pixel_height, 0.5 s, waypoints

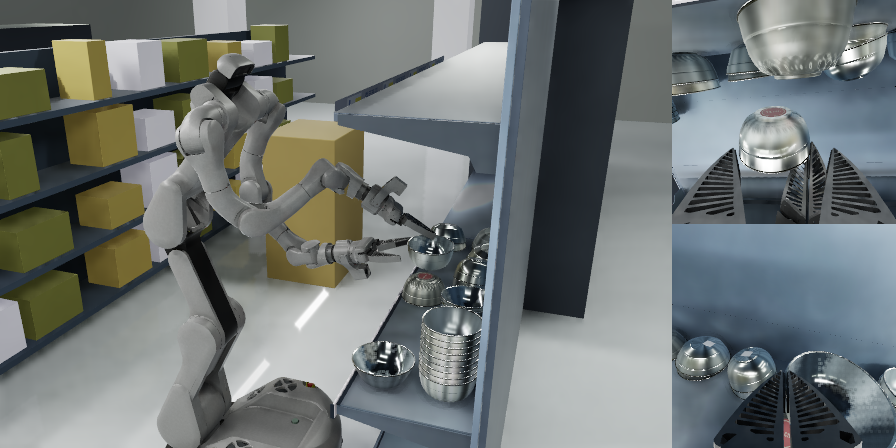R 298 687 1783, 84 51 -17, -14 -10 -98, 4. L 215 731 1771, 87 -24 -43, 42 -9 90, 119. Base. Camera 898, 0 34 94, 100 0 0

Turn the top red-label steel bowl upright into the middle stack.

R432242213498490501496 L400252152563505460501 B500500500
